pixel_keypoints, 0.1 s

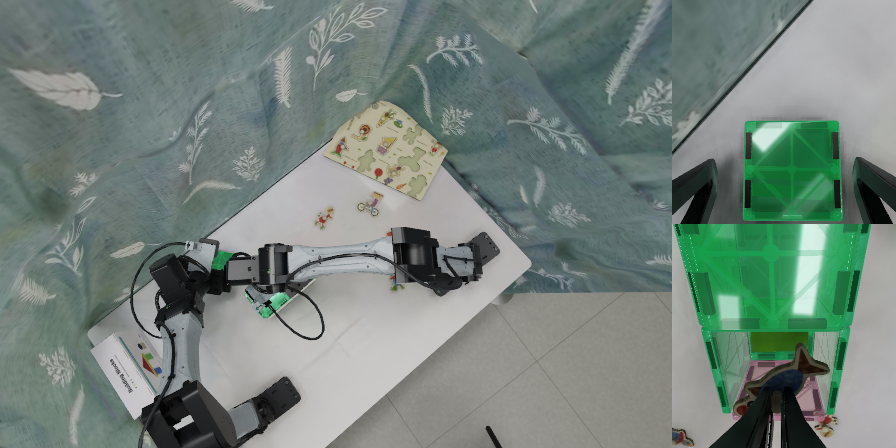R -104 115 983, 2 16 99, -66 -74 13, 10. L -311 100 1050, 7 -36 93, 99 16 -1, 87. Camera 1091, 0 -16 -99

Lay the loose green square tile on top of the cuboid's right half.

R450568516460578514454567513 L364595521404568519360557522
